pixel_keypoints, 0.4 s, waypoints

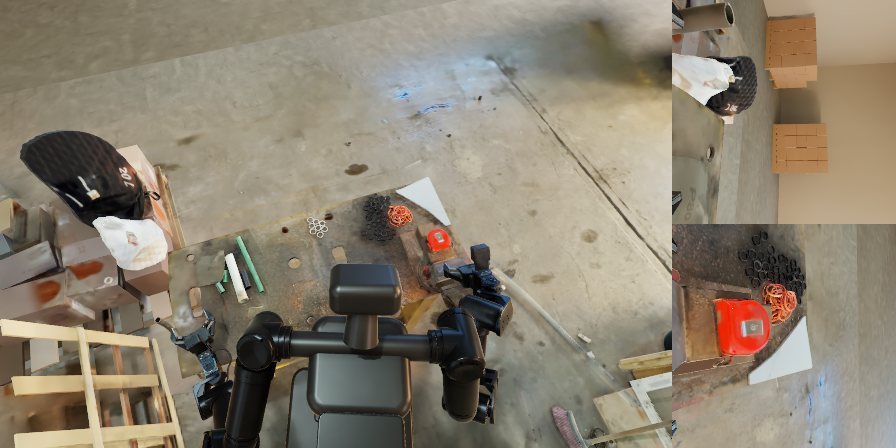R 414 123 1307, -14 -38 91, 98 -20 7, 107. L -510 317 1336, -56 -70 44, 83 -47 30, 107. Camera 1430, -2 -49 -87

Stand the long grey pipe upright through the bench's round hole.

L363711487356653483325695475
